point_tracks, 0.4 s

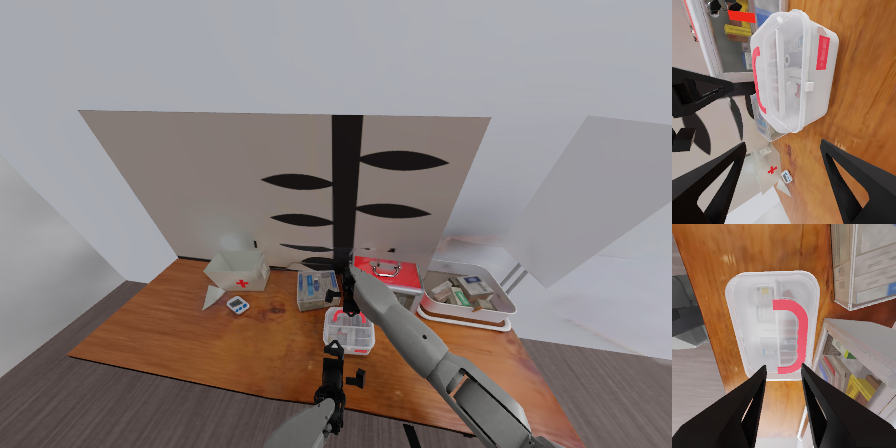R 62 361 789, 0 82 58, 9 -58 81, 41. L -4 476 687, 8 -6 100, -6 100 6, 89. Base. Camera 974, 0 -81 -58
0: (352.3, 292.6, 0.720)
1: (350.7, 317.0, 0.764)
2: (351.0, 303.2, 0.814)
10: (331.6, 384.0, 0.567)
11: (334.0, 368.5, 0.690)
12: (335.8, 340.0, 0.683)
base: (0.000, 0.000, 0.000)

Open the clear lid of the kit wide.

0: (352.9, 292.9, 0.730)
1: (351.7, 316.9, 0.775)
2: (352.0, 303.3, 0.825)
10: (332.0, 383.9, 0.567)
11: (334.4, 368.5, 0.690)
12: (336.1, 340.0, 0.683)
base: (0.001, 0.000, 0.000)
